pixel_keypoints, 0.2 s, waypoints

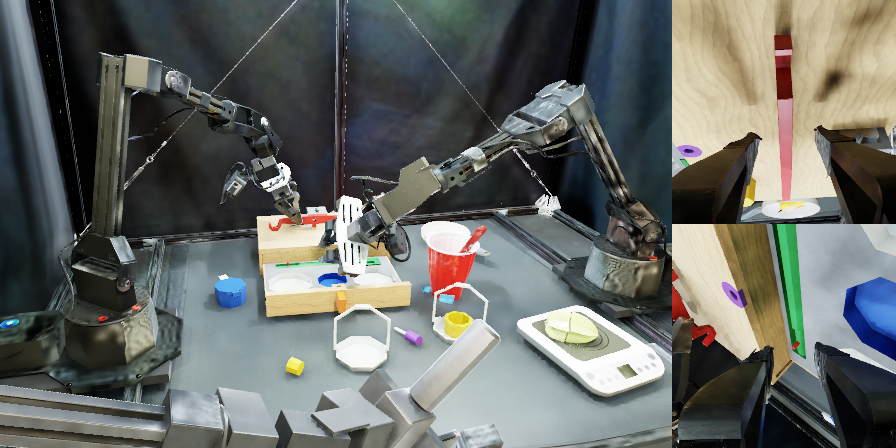R -25 57 1034, -47 37 80, 2 91 -41, 23. L -86 -16 1151, 32 85 42, -15 -39 91, 33. Camera 525, 1 -92 -39

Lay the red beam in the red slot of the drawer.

R518511500488530498488556501 L442417500462487487462492513
